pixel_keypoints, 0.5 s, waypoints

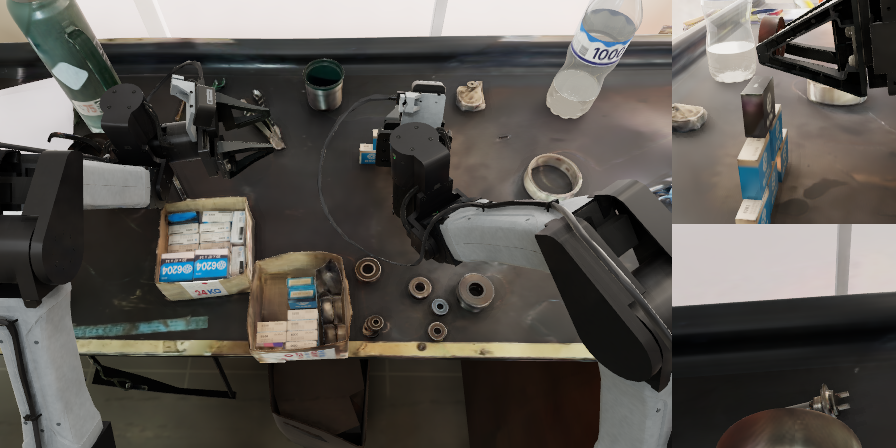R 114 -171 738, 6 -79 62, 100 5 -4, 37. L -111 -140 723, 99 -15 5, 15 87 -47, 66. Camera 708, -3 -49 -87

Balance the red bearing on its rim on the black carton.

R575413522553333522587334522 L347377500429397499425327501
